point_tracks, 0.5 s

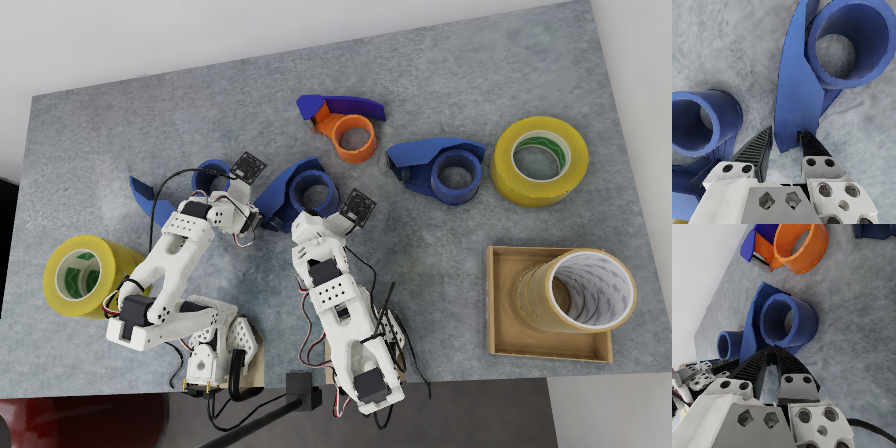R -26 -9 662, -13 -45 88, 78 50 37, 0. L -129 -18 706, 27 -4 96, 82 54 -21, 23. Camera 700, -19 -25 -95
0: (327.6, 259.4, 0.556)
1: (313.5, 214.7, 0.658)
2: (324.0, 221.4, 0.666)
10: (215.7, 214.4, 0.590)
11: (266.2, 219.9, 0.701)
12: (245.4, 205.7, 0.710)

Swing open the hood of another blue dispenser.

0: (327.4, 260.1, 0.557)
1: (313.1, 215.8, 0.660)
2: (323.7, 222.4, 0.667)
10: (211.0, 195.3, 0.555)
11: (259.2, 201.2, 0.668)
12: (248.9, 194.6, 0.673)
